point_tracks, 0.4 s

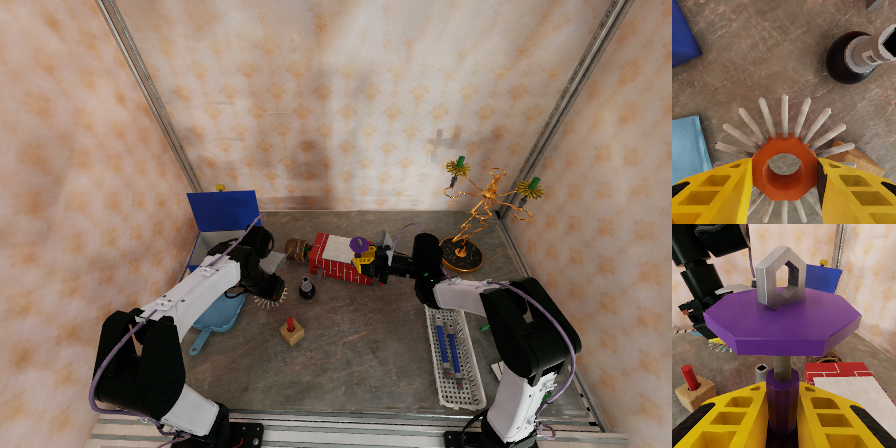R 58 92 777, -96 -14 26, 28 -70 66, 16. L -185 185 801, 11 48 87, 94 23 -24, 39. Camera 823, -1 -69 -72
0: (403.0, 266.2, 0.746)
1: (356.1, 263.5, 0.765)
2: (359.2, 253.2, 0.789)
10: (253.8, 276.9, 0.696)
11: (278.9, 293.7, 0.794)
12: (259.9, 287.6, 0.808)

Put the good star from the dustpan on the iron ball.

0: (403.1, 266.3, 0.746)
1: (356.9, 261.2, 0.771)
2: (358.6, 255.5, 0.784)
10: (268.6, 273.6, 0.685)
11: (291.2, 289.5, 0.785)
12: (275.6, 283.8, 0.798)
